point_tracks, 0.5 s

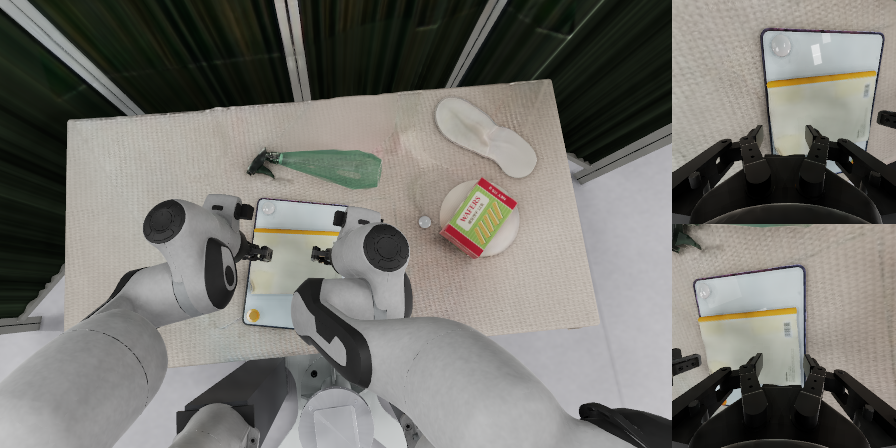R 0 80 914, -22 14 97, 96 19 19, 56. L -186 68 919, 20 22 96, 97 11 -22, 57. Camera 985, 0 -17 -98
0: (349.8, 257.1, 0.798)
1: (319.2, 257.6, 0.906)
2: (352.5, 263.6, 0.921)
10: (227.3, 245.7, 0.805)
11: (267.9, 257.1, 0.911)
12: (235.7, 252.9, 0.928)

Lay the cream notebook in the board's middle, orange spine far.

0: (353.4, 261.9, 0.796)
1: (323.3, 262.2, 0.906)
2: (356.7, 268.2, 0.919)
10: (224.8, 241.2, 0.801)
11: (266.1, 252.4, 0.907)
12: (234.1, 247.9, 0.925)
